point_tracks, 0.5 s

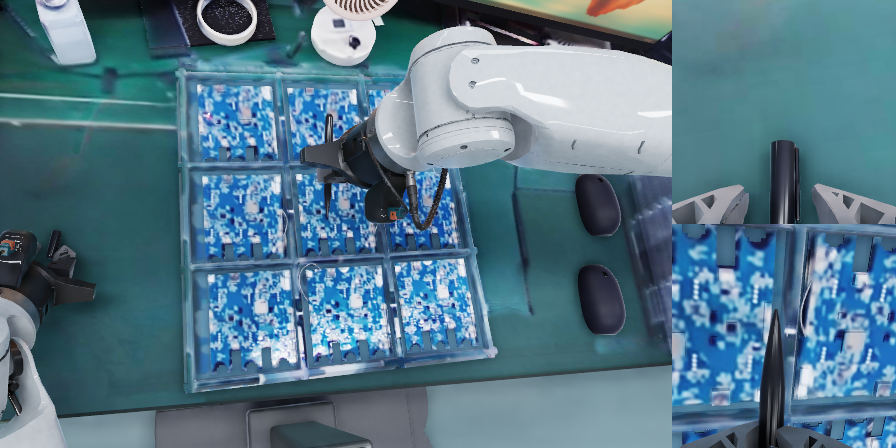R -6 -63 647, -44 18 88, -90 0 -45, 9. L -374 35 660, -19 -39 90, 95 16 27, 26. Camera 722, 22 -30 -93
0: (379.5, 144.6, 0.541)
1: (341.2, 174.9, 0.653)
2: (320.8, 174.0, 0.640)
10: (13.4, 298.8, 0.552)
11: (67.8, 253.5, 0.666)
12: (29.2, 248.5, 0.654)

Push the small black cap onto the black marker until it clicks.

0: (379.3, 144.8, 0.541)
1: (338.1, 174.9, 0.651)
2: (324.0, 174.3, 0.642)
10: (15.1, 299.2, 0.554)
11: (64.9, 253.3, 0.667)
12: (34.5, 249.3, 0.658)
